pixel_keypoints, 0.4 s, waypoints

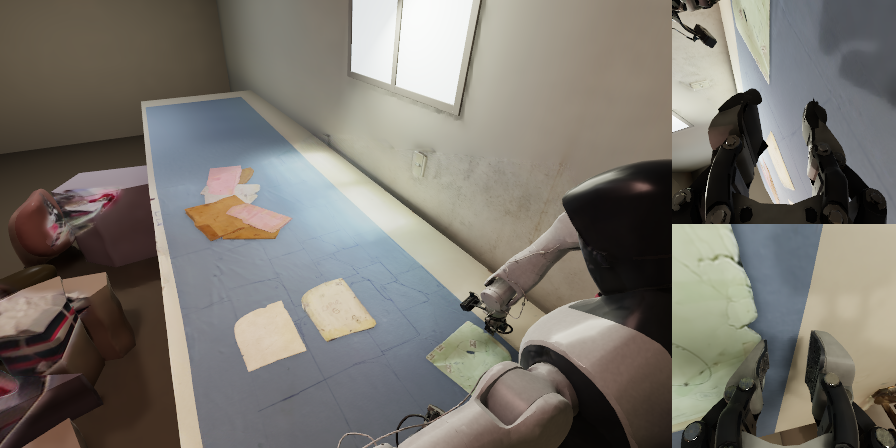R 595 400 1314, 22 70 67, 77 -55 32, 33. L 288 553 998, 51 -3 86, -26 95 19, 33. Camera 1077, 0 -83 -55

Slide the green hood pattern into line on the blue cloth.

R655638491647672489657656493 L588823500597802501603774499
